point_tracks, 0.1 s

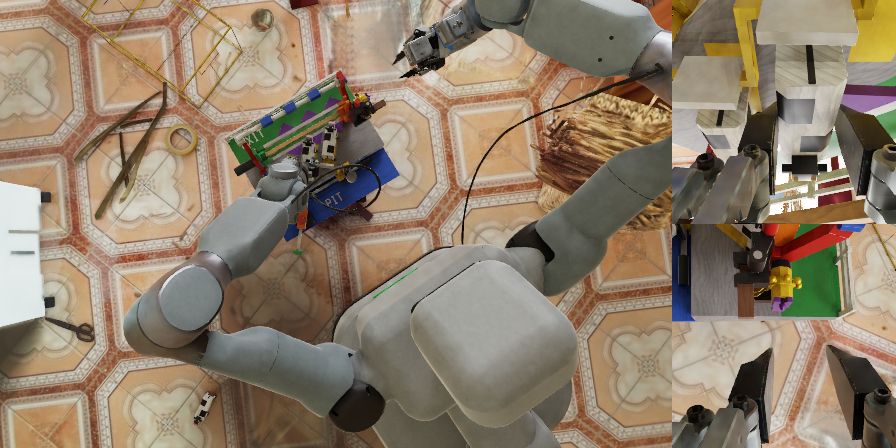R 144 -352 1012, -49 12 86, -50 -85 -16, 32. L -75 -171 1163, 11 -38 92, -99 -13 7, 30. Camera 1533, 0 -5 -100
0: (435.3, 44.6, 0.908)
1: (404.7, 79.7, 1.016)
2: (393.8, 59.0, 1.007)
10: (298.5, 170.9, 1.053)
11: (297.8, 157.4, 1.164)
12: (316.6, 159.6, 1.161)

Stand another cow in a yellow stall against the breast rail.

0: (435.3, 44.6, 0.908)
1: (404.7, 79.9, 1.016)
2: (393.8, 58.9, 1.007)
10: (298.8, 171.6, 1.060)
11: (303.6, 158.9, 1.171)
12: (311.1, 159.8, 1.170)
